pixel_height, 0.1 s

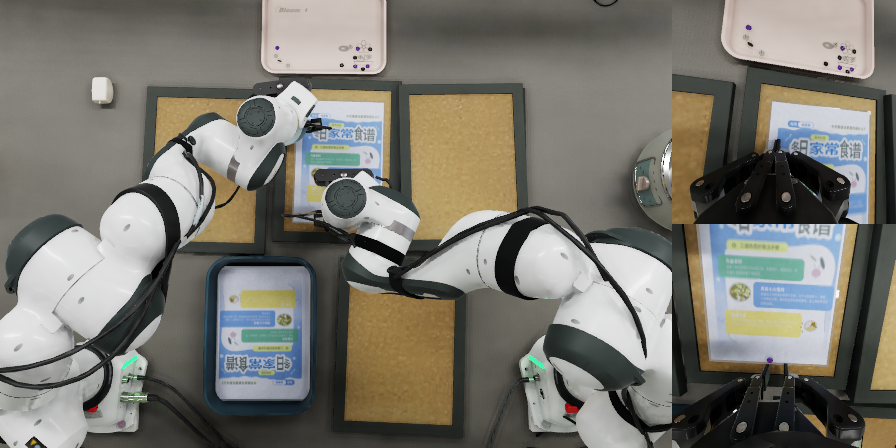R 23 1228 113, 0 100 -3, 100 0 2, 26. L -76 1240 341, 17 96 21, 98 -19 7, 0. Camera 1267, 0 100 9, 100 0 0

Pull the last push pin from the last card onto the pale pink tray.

R338218034503503500499 L302131019499500500499
